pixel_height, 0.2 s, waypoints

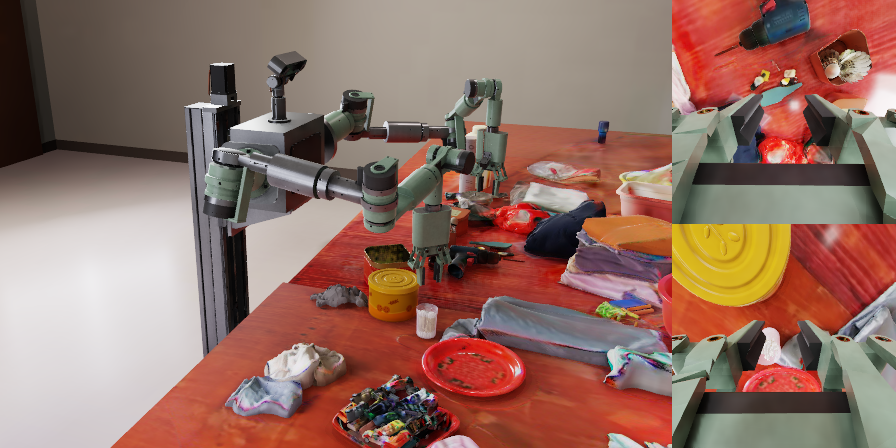R 243 741 1621, 1 100 6, 95 -3 30, 34. L 496 659 2135, -1 100 0, -79 0 61, 43. Base. Camera 874, 0 34 94, 100 0 0

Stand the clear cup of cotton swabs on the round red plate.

R430288121497518501502 L488190215500500500501 B500500500
